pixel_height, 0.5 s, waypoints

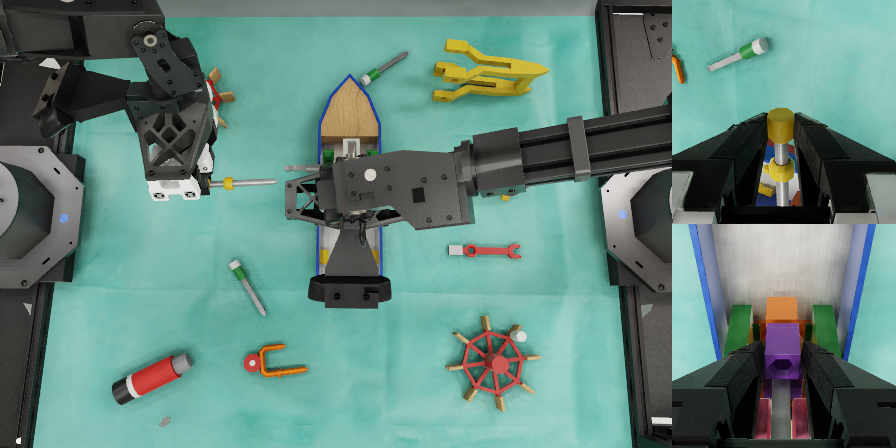R 14 611 141, 0 99 14, -100 0 1, 17. L -166 539 155, -2 92 -39, -6 39 92, 13. Camera 687, -1 98 19, 100 1 0

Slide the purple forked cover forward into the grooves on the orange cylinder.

R350206076501500500511 L200180147500500500487
